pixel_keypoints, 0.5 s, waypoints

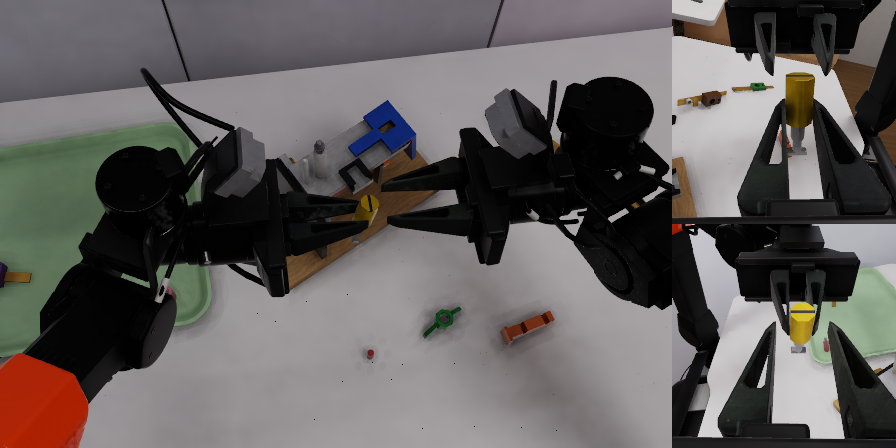R 54 -15 682, -99 11 -4, -11 -83 55, 31. L 14 -2 694, 99 -11 5, 12 82 -56, 15. Camera 912, 0 -36 -93

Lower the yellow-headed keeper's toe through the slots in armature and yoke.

R674459505543515506536449503 L380518500518510506514481494
